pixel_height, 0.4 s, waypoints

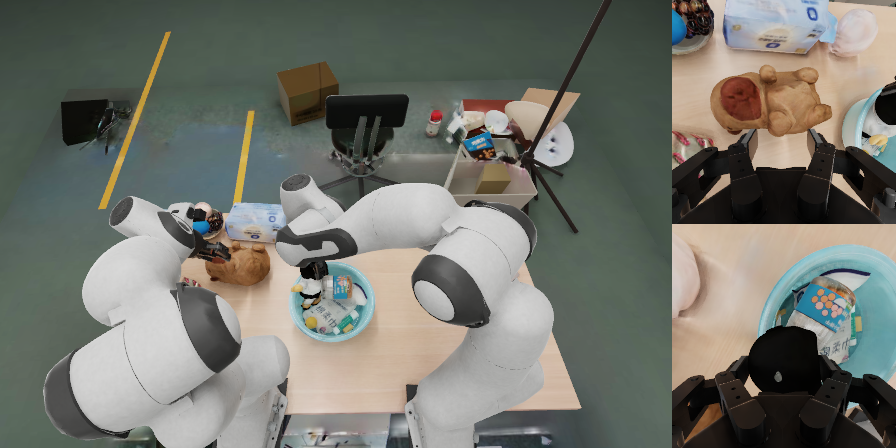R -56 1009 510, 8 98 -16, 51 -18 -84, 73. L -319 959 513, 35 92 17, 93 -33 -15, 53. Camera 1147, 1 84 55, 100 -1 0

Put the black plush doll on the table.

R313267137500499500448 L217257188500500500499
